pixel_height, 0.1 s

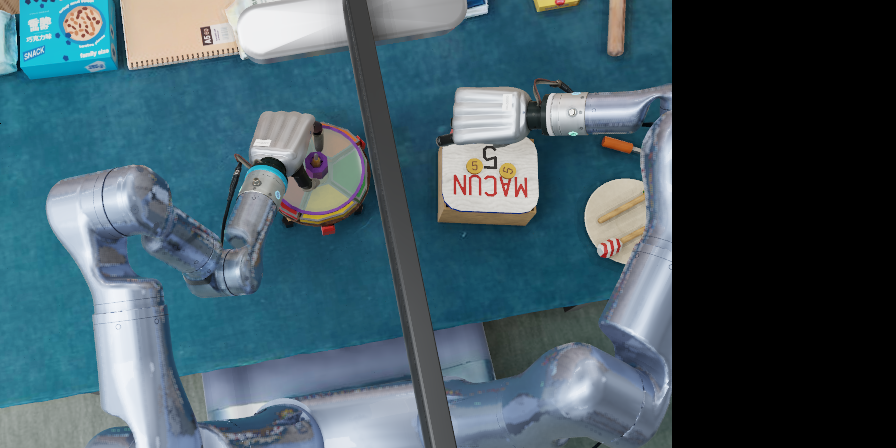R 208 1054 447, 0 100 -1, -100 0 0, 66, tips -12 90 133, -22 142 148, -29 85 92, -45 83 82, -60 78 70. L -31 1070 414, 48 87 -5, 13 -2 99, 47, tips -1 89 122, 15 127 146, 19 66 66, 34 65 59, 50 71 53. Camera 1221, 0 96 29, 100 0 0

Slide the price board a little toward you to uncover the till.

R472141168500500500505t500500500i500499500 L316164152500500500508
